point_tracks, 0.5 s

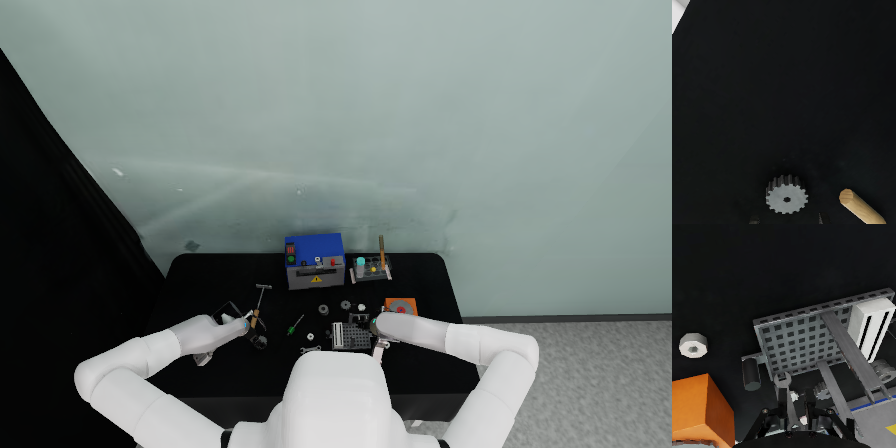R 107 371 1199, -21 31 93, -96 -23 -14, 16. L -279 401 1176, 17 54 83, -65 -57 50, 58. Camera 1194, 2 -69 -73
0: (376.4, 326.5, 1.088)
1: (370.5, 328.3, 1.202)
2: (360.9, 326.4, 1.196)
10: (243.2, 328.3, 1.077)
11: (251.2, 329.8, 1.196)
12: (262.9, 346.1, 1.156)

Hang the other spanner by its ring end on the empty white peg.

0: (373.7, 315.1, 1.032)
1: (367.3, 321.7, 1.141)
2: (357.4, 318.1, 1.138)
10: (243.2, 328.4, 1.077)
11: (251.1, 329.8, 1.196)
12: (263.0, 346.1, 1.156)
